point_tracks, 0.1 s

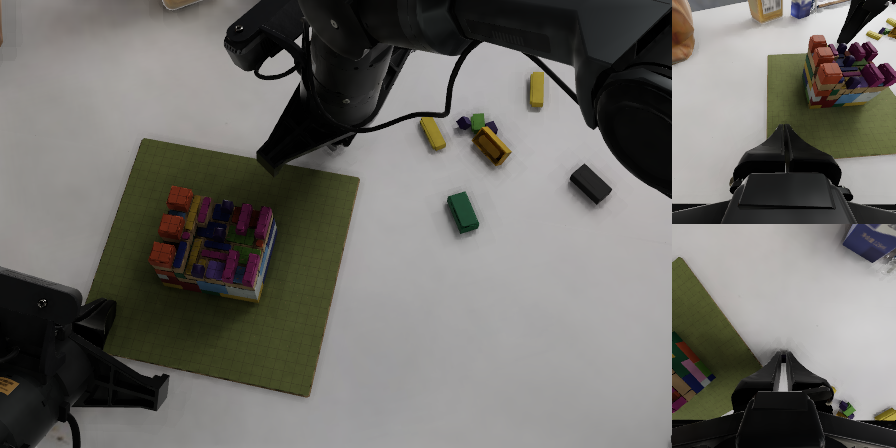R -2 -78 769, -7 30 95, 71 -66 26, 6. L -184 72 710, 23 -38 90, 96 26 -14, 0. Camera 688, -2 -40 -92
0: (344.8, 66.9, 0.655)
1: (322.7, 142.3, 0.765)
2: (344.3, 123.1, 0.772)
10: (20.9, 398.4, 0.602)
11: (115.3, 318.3, 0.708)
12: (92.1, 311.4, 0.711)

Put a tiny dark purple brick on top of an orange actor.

0: (339.5, 55.6, 0.635)
1: (318.4, 133.5, 0.746)
2: (334.5, 117.8, 0.751)
10: (21.8, 401.2, 0.604)
11: (115.6, 325.1, 0.712)
12: (92.5, 318.3, 0.715)
